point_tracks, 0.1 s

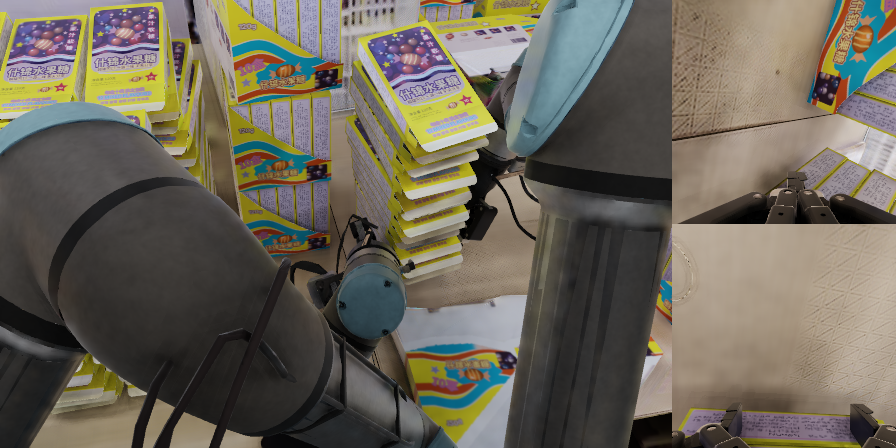R 164 12 1036, -40 75 53, 36 66 -66, 88. L 58 41 991, 6 -15 99, -35 -93 -12, 0. Camera 752, 0 -74 -68
0: (474.0, 173.6, 0.972)
1: (421.5, 210.2, 1.071)
2: (452.0, 254.0, 1.000)
10: (372.7, 267.0, 0.872)
11: (370.9, 244.3, 0.989)
12: (375.3, 256.1, 0.992)

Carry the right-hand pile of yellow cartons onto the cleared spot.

0: (471.7, 170.5, 0.994)
1: (420.3, 206.8, 1.093)
2: (450.0, 249.3, 1.022)
10: (372.2, 260.0, 0.893)
11: (370.6, 238.6, 1.010)
12: (374.9, 250.2, 1.013)
